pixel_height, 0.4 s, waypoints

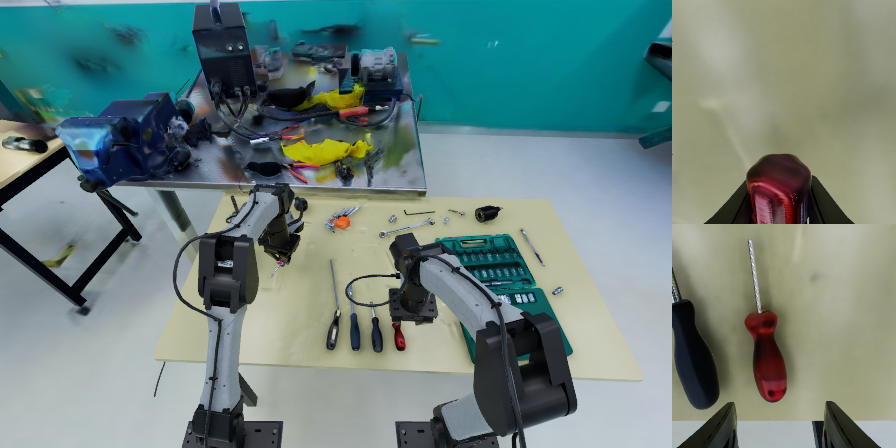R 152 724 347, -2 100 0, 100 2 -5, 43. L -174 758 559, -1 100 -4, 94 -1 -34, 25. Camera 809, -2 74 68, 100 3 0

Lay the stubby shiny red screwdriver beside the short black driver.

R448321095498495498501 L308270070500565499475
